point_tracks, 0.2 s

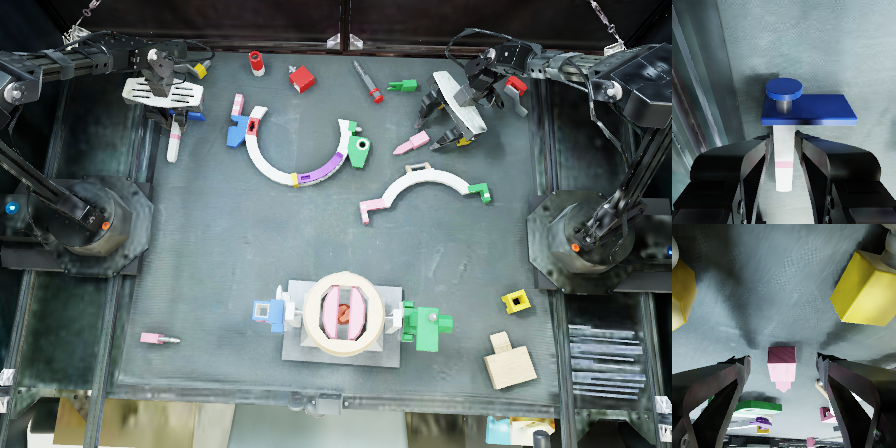R 190 -186 1081, -44 47 76, 48 84 -24, 50. L -336 -203 1086, 0 38 93, 99 11 -4, 16. Camera 1008, 0 -27 -96
0: (462.6, 97.8, 0.989)
1: (417.9, 122.1, 1.089)
2: (435.4, 148.8, 1.073)
10: (158.6, 92.3, 0.975)
11: (184.8, 128.3, 1.085)
12: (168.2, 126.6, 1.086)

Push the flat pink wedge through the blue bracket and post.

0: (462.7, 98.3, 0.991)
1: (418.1, 122.8, 1.091)
2: (435.8, 149.6, 1.074)
10: (158.7, 92.2, 0.974)
11: (181.2, 127.9, 1.085)
12: (171.9, 126.9, 1.086)
